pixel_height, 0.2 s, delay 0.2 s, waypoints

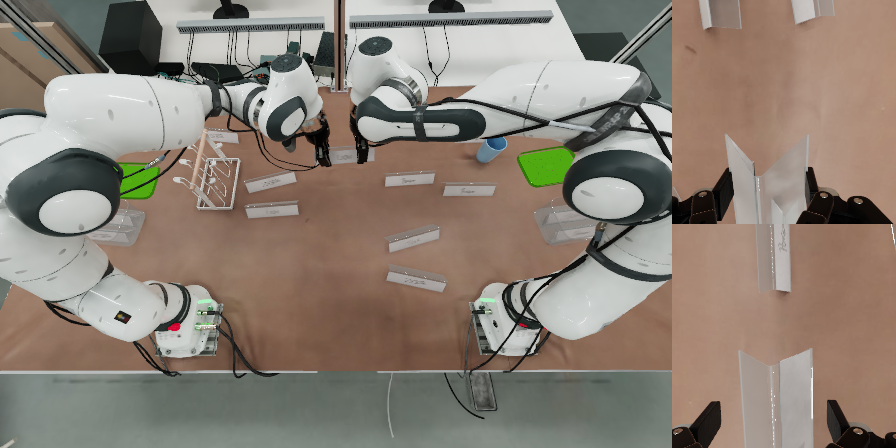R 69 722 527, -1 100 -1, 5 -1 -100, 88. L -35 735 517, 20 98 1, -7 0 100, 61. Camera 936, -1 94 35, 100 1 0

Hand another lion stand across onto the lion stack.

R374148258500490500501 L310156206500501500459
